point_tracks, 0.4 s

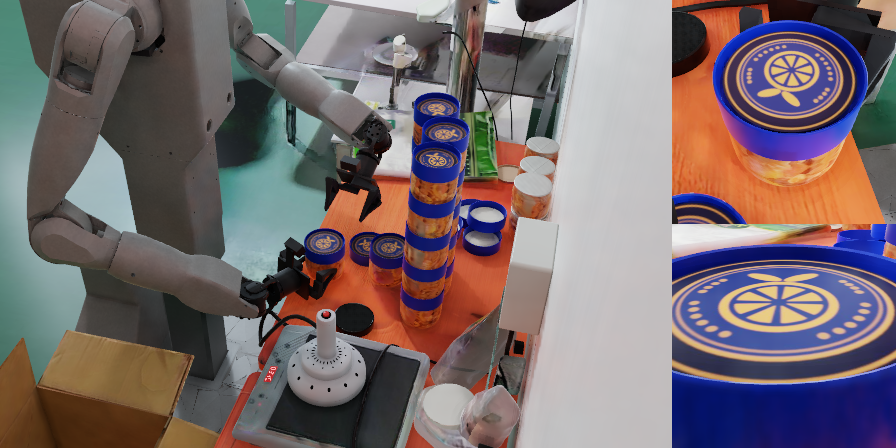R -39 94 1991, 70 -37 62, 71 45 -54, 88. L 20 -30 2018, -39 88 -27, -89 -29 34, 89. Camera 1377, 0 -77 -64
0: (282.6, 284.3, 1.917)
1: (304.0, 253.0, 2.020)
2: (335.9, 274.5, 1.962)
10: (363.5, 168.8, 2.051)
11: (324.2, 205.2, 2.037)
12: (364.9, 218.2, 2.000)

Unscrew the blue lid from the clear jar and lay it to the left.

0: (282.5, 284.3, 1.917)
1: (306.5, 254.7, 2.016)
2: (333.1, 272.7, 1.967)
10: (356.1, 182.3, 2.038)
11: (316.5, 219.0, 2.024)
12: (357.2, 232.4, 1.987)
